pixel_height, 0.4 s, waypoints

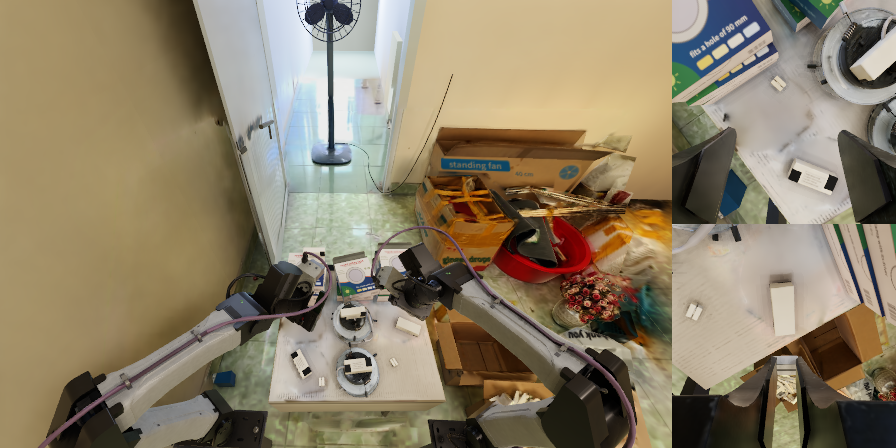R 207 692 335, -20 94 28, 47 -16 87, 15. L -84 680 342, 42 71 57, 81 -1 -59, 86. Camera 837, 0 72 69, 100 0 0

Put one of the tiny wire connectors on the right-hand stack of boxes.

R411265184485504491485 L306351069501542507501
